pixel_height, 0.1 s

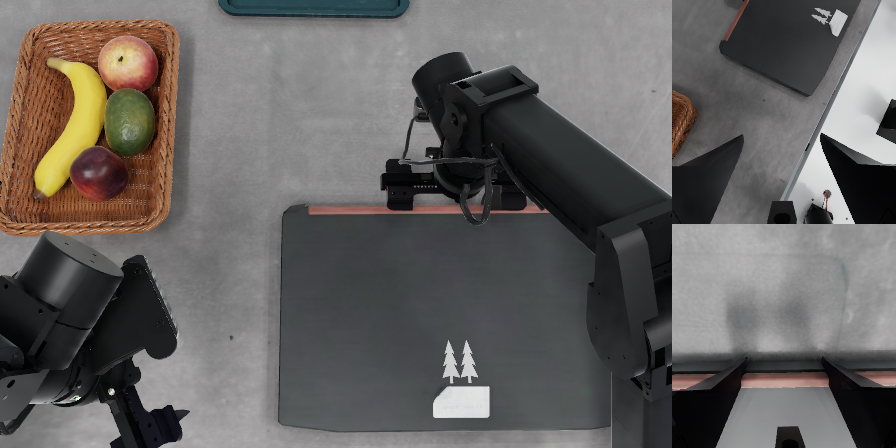R 146 829 412, 0 99 10, 100 0 1, 84. L -152 681 170, 36 91 20, 46 1 -89, 87. Camera 848, 1 91 42, 100 -1 0

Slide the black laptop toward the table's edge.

R449242009485497499499 L159382168499503500501
